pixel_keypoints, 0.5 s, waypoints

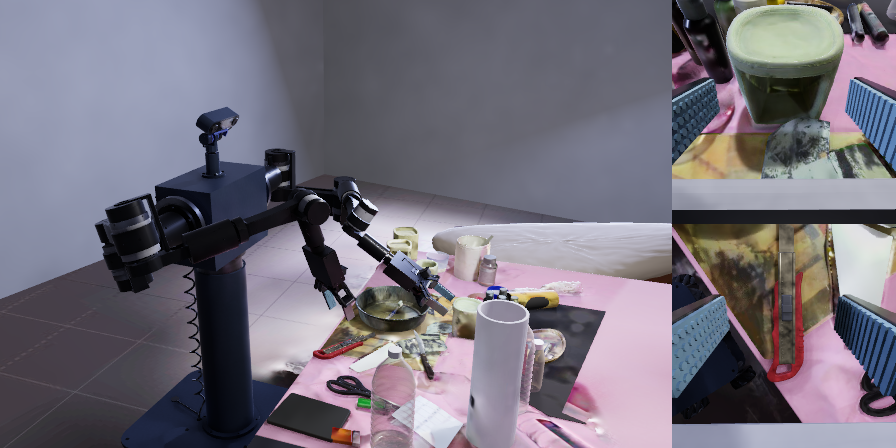R 13 227 1612, 28 81 51, 59 27 -76, 68. L 317 229 1725, 79 61 -10, -36 32 -87, 83. Base. Camera 880, 0 -94 -34

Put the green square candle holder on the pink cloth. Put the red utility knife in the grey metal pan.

R494595506496636507518658503 L579582502609636500617610504 B500500500
